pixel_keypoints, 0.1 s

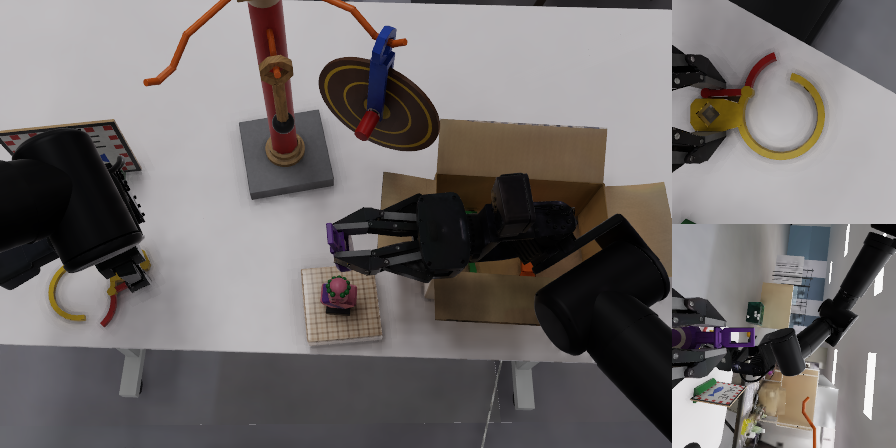R 11 20 691, -100 7 -5, -8 -96 27, 24. L -282 59 904, 0 40 92, -48 -80 35, 46. Camera 861, 0 -40 -91

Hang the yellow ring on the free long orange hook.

R621517500511542505510515495 L269509489294551481300568499
